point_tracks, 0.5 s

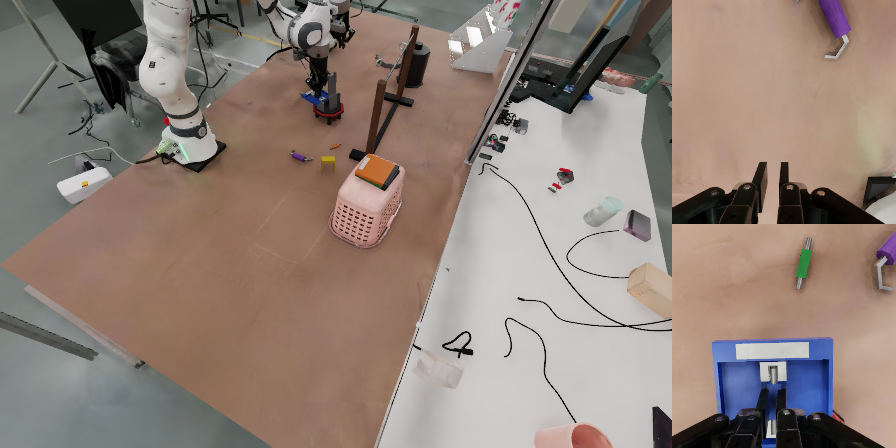R -81 -582 1371, -6 58 81, 67 -58 46, 11. L 29 -861 1474, 6 37 93, -90 -39 21, 14. Camera 871, 6 -58 -81
0: (318.3, 67.2, 1.274)
1: (315.5, 95.2, 1.364)
2: (320.4, 92.5, 1.379)
10: (340.9, 20.5, 1.363)
11: (338.8, 44.1, 1.478)
12: (345.2, 45.9, 1.470)

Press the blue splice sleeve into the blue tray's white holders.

0: (318.2, 68.1, 1.277)
1: (316.1, 95.6, 1.370)
2: (319.7, 93.7, 1.380)
10: (340.9, 20.5, 1.363)
11: (338.9, 44.1, 1.478)
12: (345.3, 45.9, 1.470)
